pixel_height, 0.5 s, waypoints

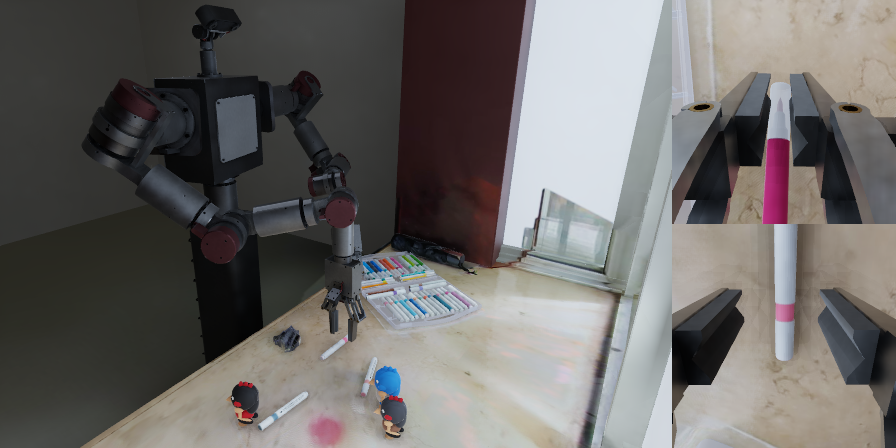R 18 650 980, 1 100 -1, -80 1 60, 44. L 45 635 1157, 9 80 -59, -98 -4 -20, 11. Camera 687, 0 34 94, 100 0 0

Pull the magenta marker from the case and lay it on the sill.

R343332037500500500502 L335302049499508495489
